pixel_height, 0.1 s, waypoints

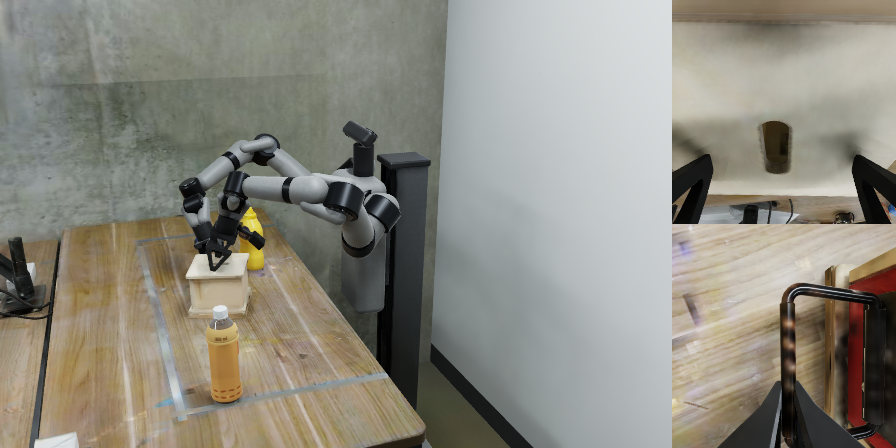R -337 766 1745, 38 91 -16, 1 -17 -98, 7. L -322 693 1616, -32 95 0, 3 1 -100, 89. Base. Camera 832, 0 34 94, 100 0 0

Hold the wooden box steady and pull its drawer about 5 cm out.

R220266066500502501493 L217263132500500498500 B499500500
